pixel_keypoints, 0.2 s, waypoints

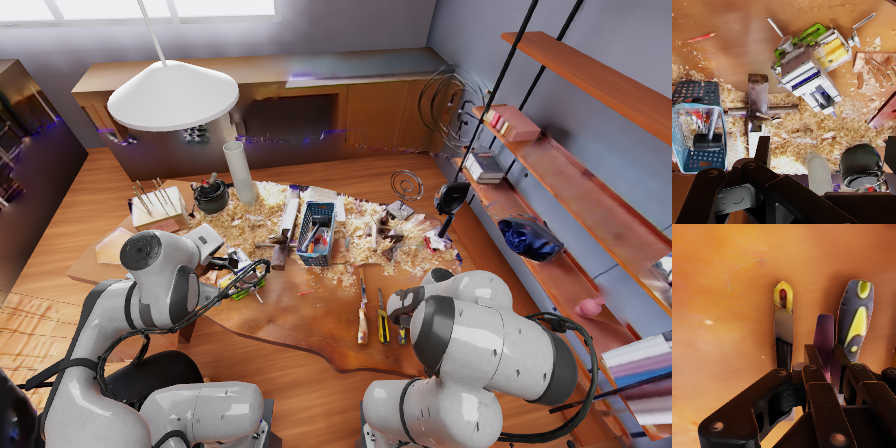R 289 369 1070, -3 65 76, -100 -2 -2, 16. L -338 118 824, -3 21 98, -100 -2 -2, 89. Camera 1114, 3 -64 -76

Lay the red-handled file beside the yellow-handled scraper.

R608639485601657489595657488
